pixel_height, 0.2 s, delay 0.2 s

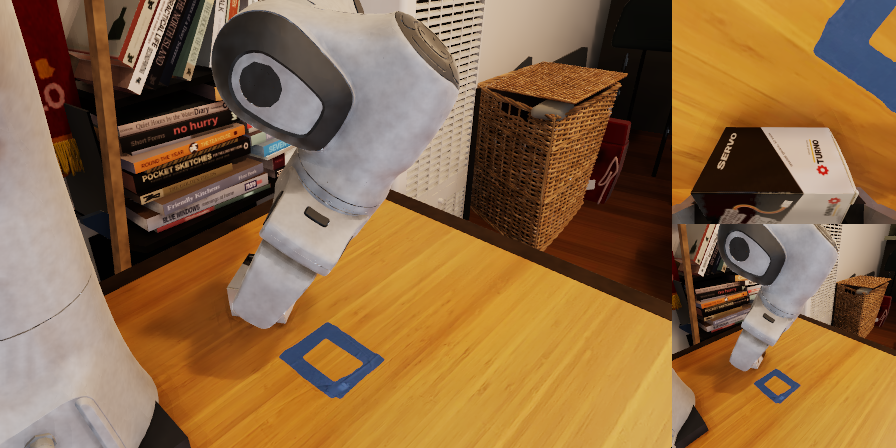R -81 339 431, -52 85 13, -23 0 -97, 57. Camera 374, -1 54 84, 100 3 0

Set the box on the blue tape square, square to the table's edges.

R299286061500534500496
